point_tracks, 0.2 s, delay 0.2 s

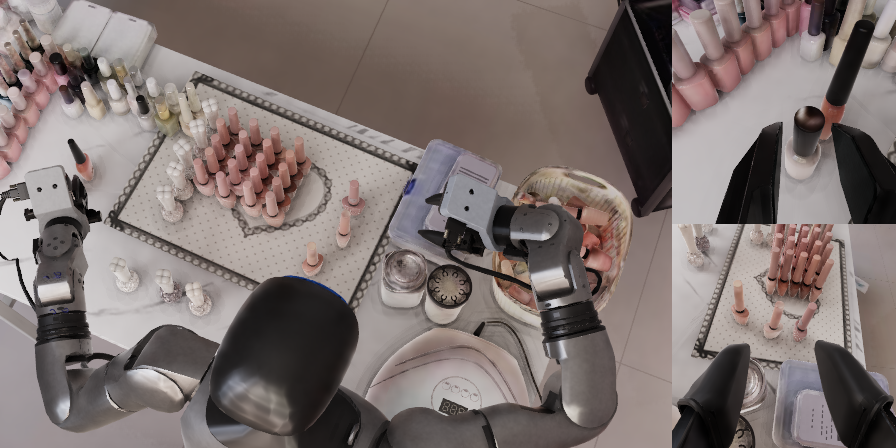R 114 -8 1200, -77 -10 63, 30 -92 23, 37. L -380 -57 1366, -21 -63 75, 97 -22 8, 28. Camera 1320, 0 -37 -93
0: (515.8, 227.0, 1.125)
1: (422.2, 239.0, 1.193)
2: (435.3, 196.0, 1.207)
10: (63.7, 238.6, 1.276)
11: (80.9, 179.7, 1.368)
12: (46.8, 187.0, 1.364)

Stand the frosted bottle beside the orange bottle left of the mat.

0: (515.7, 227.1, 1.125)
1: (422.0, 239.6, 1.193)
2: (435.5, 195.5, 1.207)
10: (63.0, 239.0, 1.273)
11: (80.3, 179.2, 1.364)
12: (45.6, 186.6, 1.360)
